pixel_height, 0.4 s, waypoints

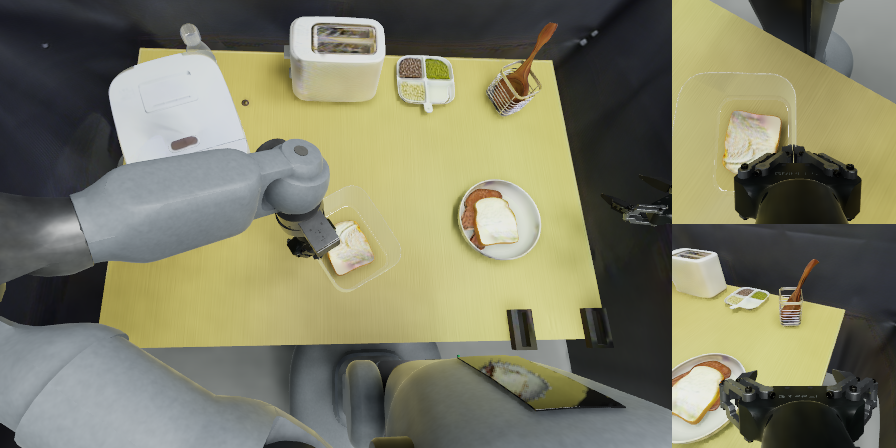R 650 681 278, -33 60 72, 91 -1 42, 102. L 10 746 126, 16 97 -20, -84 3 -54, 2. Camera 846, 6 96 26, 100 -6 0

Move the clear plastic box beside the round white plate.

L324253093501507499498
